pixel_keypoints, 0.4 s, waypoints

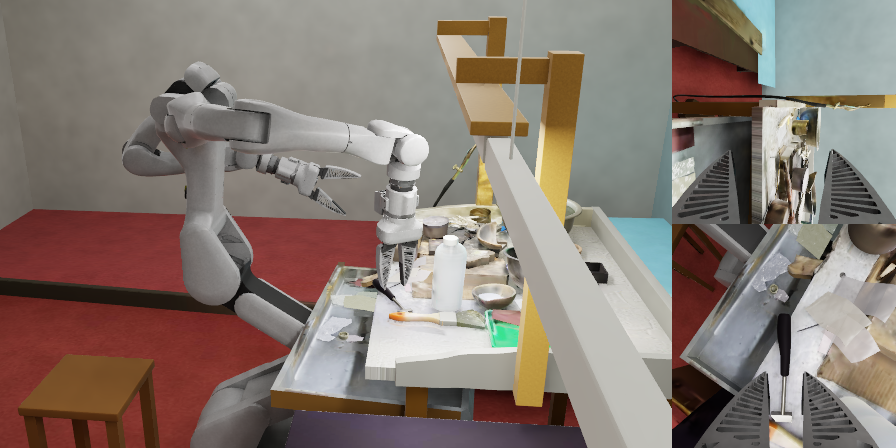R 136 134 1627, -4 91 42, 92 -13 37, 43. L 45 -91 2127, 93 36 2, 34 -87 -35, 119. Camera 938, 0 -94 -34

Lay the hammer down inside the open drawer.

R559534510541604509568596511 L478435500521428501508484499
